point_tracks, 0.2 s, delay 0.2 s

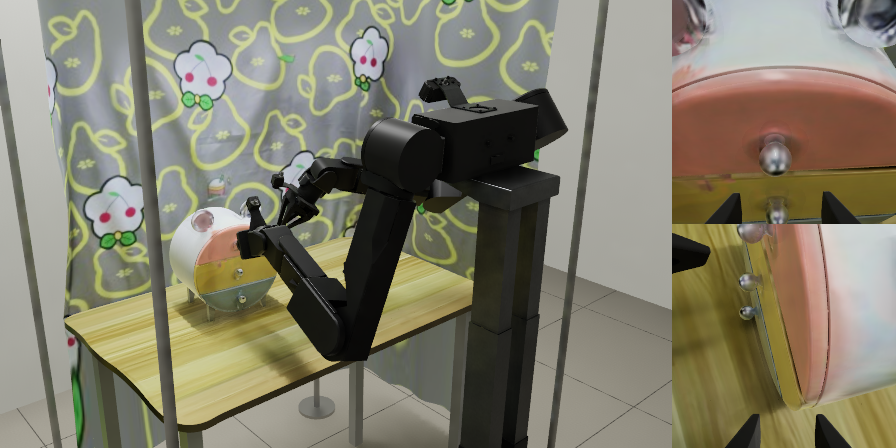R -134 1 1871, -62 76 19, -32 -48 82, 24. L -218 48 1795, -48 7 87, 86 -17 49, 34. Camera 878, 0 -94 -34
0: (312.4, 188.1, 1.848)
1: (285.4, 228.7, 1.853)
2: (280.9, 220.5, 1.889)
10: (266.0, 241.1, 1.691)
11: (256.3, 241.7, 1.808)
12: (236.1, 245.8, 1.782)

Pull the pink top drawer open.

0: (315.1, 192.4, 1.927)
1: (283.9, 224.6, 1.958)
2: (289.4, 218.5, 2.000)
10: (266.0, 241.2, 1.691)
11: (256.3, 241.7, 1.808)
12: (236.1, 245.8, 1.782)
